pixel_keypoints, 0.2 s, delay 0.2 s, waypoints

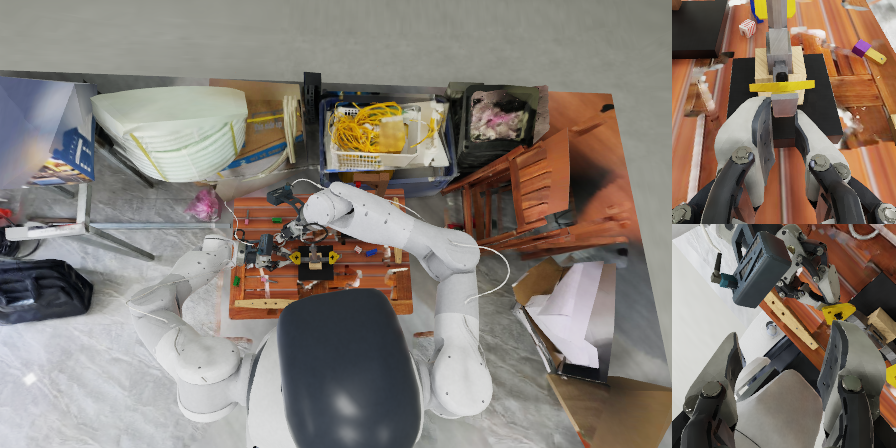R -145 34 1093, -56 33 76, 66 -38 65, 55. L -153 117 1252, 97 11 23, -4 95 -32, 13. Camera 1325, 0 -30 -95

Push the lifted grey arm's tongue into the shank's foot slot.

R471497500440526498461509503 L418548501455556502455548498
